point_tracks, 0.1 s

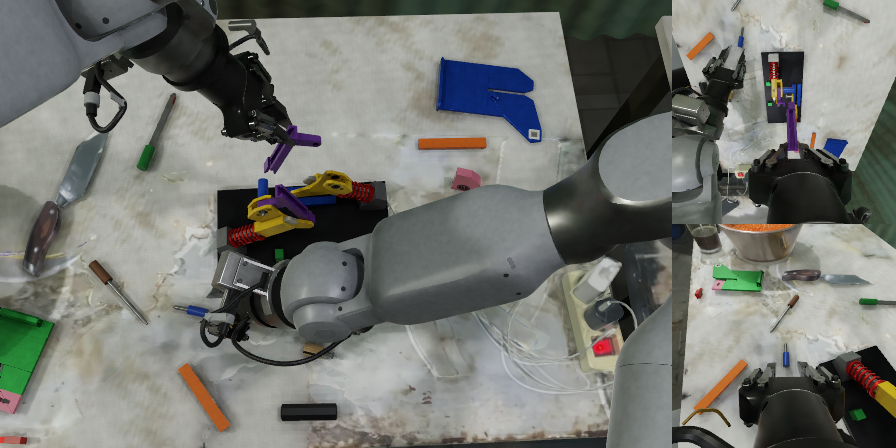R -178 119 977, -57 17 81, 22 -91 34, 35. L -55 -103 809, 42 29 86, -5 -94 34, 18. Camera 996, 0 -35 -94
0: (247.8, 302.9, 0.881)
1: (201.8, 328.6, 0.968)
2: (213.0, 290.8, 0.987)
10: (230.8, 86.4, 0.706)
11: (288.0, 119.6, 0.816)
12: (289.0, 149.0, 0.803)

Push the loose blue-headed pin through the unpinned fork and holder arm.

0: (241.0, 304.7, 0.901)
1: (196.6, 329.8, 0.988)
2: (207.9, 292.5, 1.007)
10: (230.8, 86.3, 0.706)
11: (288.2, 126.3, 0.813)
12: (288.8, 141.9, 0.806)
